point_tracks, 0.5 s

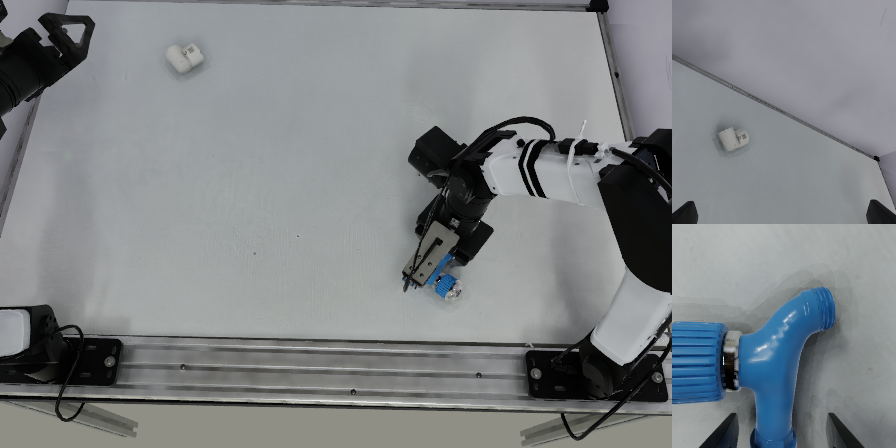R 172 48 943, -10 55 83, -78 -56 27, 48. L -374 -258 806, 32 -66 68, 77 -24 -59, 94. Camera 901, 1 -43 -90
0: (462.1, 211.8, 0.843)
1: (458.8, 265.4, 0.933)
2: (423.9, 241.4, 0.952)
10: (7.5, 81.3, 0.724)
11: (89.6, 21.1, 0.772)
12: (48.8, 55.8, 0.840)

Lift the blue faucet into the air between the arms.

0: (462.9, 217.0, 0.850)
1: (458.7, 270.1, 0.940)
2: (424.8, 245.8, 0.959)
10: (7.5, 81.2, 0.724)
11: (89.6, 21.0, 0.772)
12: (48.8, 55.7, 0.839)
